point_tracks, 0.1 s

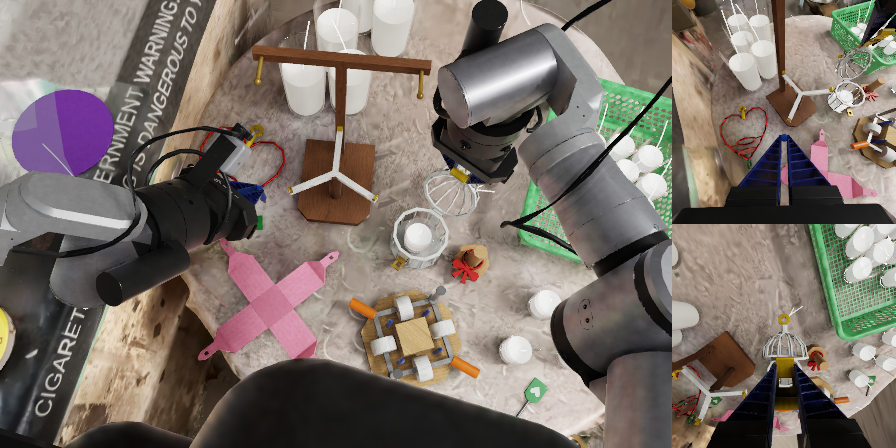R 192 -77 809, 10 20 98, 78 59 -20, 26. L -116 -49 779, 46 -28 84, 75 62 -21, 10. Camera 914, 0 -32 -95
0: (474.7, 146.4, 0.692)
1: (450.0, 164.7, 0.814)
2: (475.2, 181.9, 0.805)
10: (200.5, 211.9, 0.678)
11: (263.7, 196.3, 0.776)
12: (248.9, 183.9, 0.782)

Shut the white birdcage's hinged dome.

0: (474.9, 146.8, 0.692)
1: (451.3, 165.7, 0.813)
2: (474.2, 181.4, 0.805)
10: (200.6, 211.9, 0.678)
11: (261.2, 194.2, 0.777)
12: (251.3, 185.8, 0.781)
